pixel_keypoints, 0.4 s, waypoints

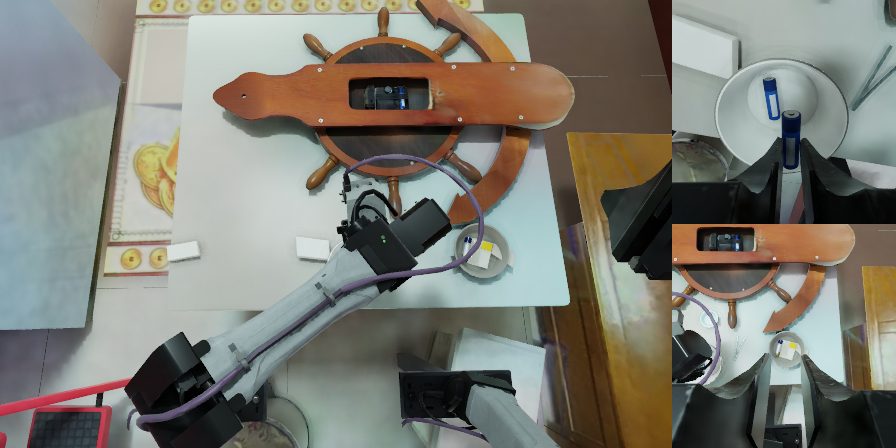R 267 -24 341, 5 -67 74, 100 2 -5, 25. L 51 66 676, -8 -9 99, 98 -20 6, 14. Camera 768, 1 -23 -97

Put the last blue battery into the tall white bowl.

R875626500771460499816461500 L540585560533560549522564550
